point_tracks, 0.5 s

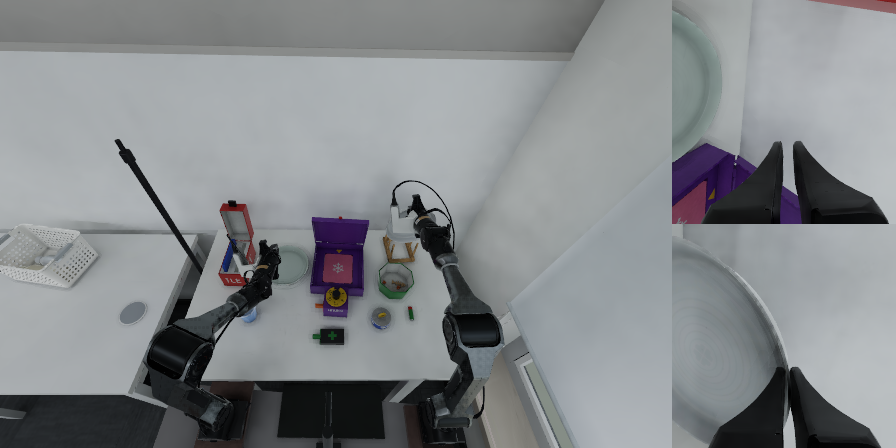R 260 -51 919, -2 -40 91, -17 -90 -40, 2. L -211 84 925, 3 -46 89, -20 -87 -44, 7. Camera 934, 2 -66 -75
0: (422.9, 223.3, 0.810)
1: (412.2, 212.1, 0.924)
2: (411.8, 206.2, 0.915)
10: (265.5, 269.4, 0.819)
11: (273.5, 245.0, 0.919)
12: (275.8, 251.4, 0.931)

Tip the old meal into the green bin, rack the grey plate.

0: (416.1, 239.9, 0.876)
1: (406.5, 227.5, 0.990)
2: (406.4, 222.5, 0.982)
10: (265.5, 269.5, 0.819)
11: (273.5, 245.1, 0.919)
12: (275.8, 251.4, 0.931)
